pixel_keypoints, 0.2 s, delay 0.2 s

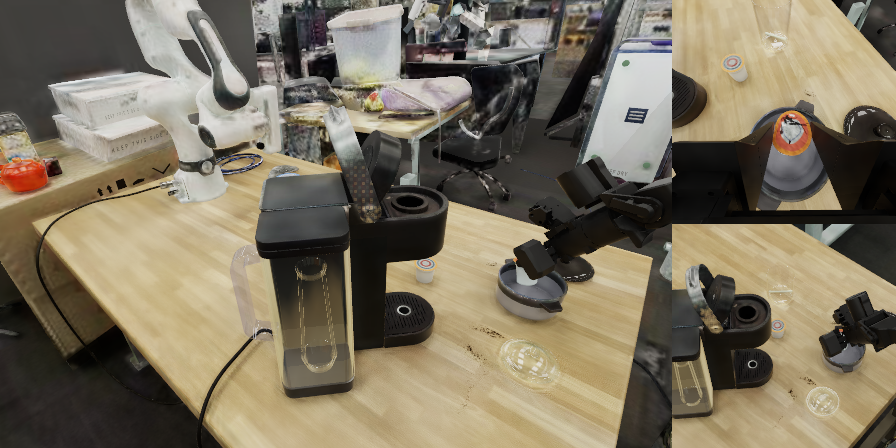R 380 69 711, -29 40 87, 86 -29 42, 40. Camera 536, -5 -86 -50

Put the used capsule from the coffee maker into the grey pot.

R742532514681570514697557510
